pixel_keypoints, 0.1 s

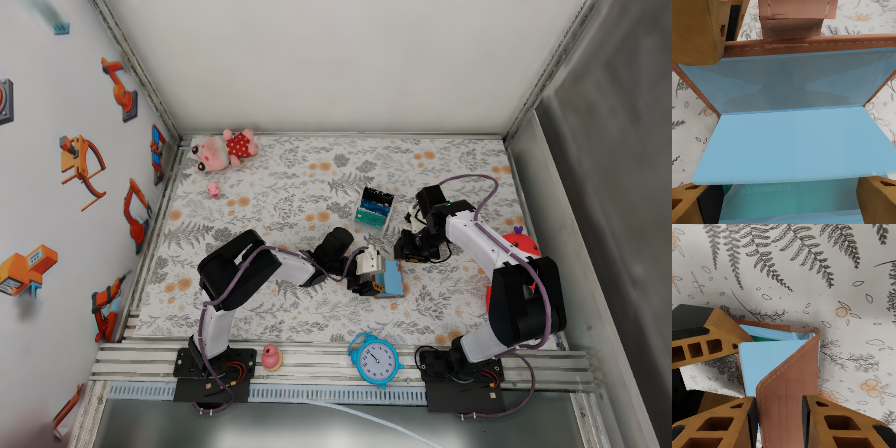R 181 90 940, -36 46 81, 93 20 30, 22. L 124 141 971, 88 25 40, -4 88 -48, 66. Camera 946, -1 -48 -87

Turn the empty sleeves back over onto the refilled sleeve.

R594521498563548499575551497 L507563500545600498544553502
